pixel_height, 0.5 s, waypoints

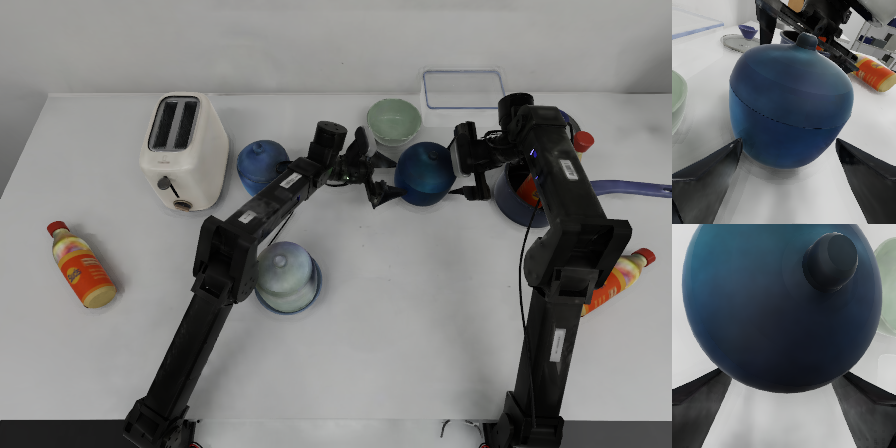R 255 703 478, -46 86 21, -10 -28 95, 88. L 133 704 463, 94 33 5, 13 -22 -97, 88. Camera 758, -1 90 44, 100 1 0

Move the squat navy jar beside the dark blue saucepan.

R440173059499495509500 L402184051500505498500
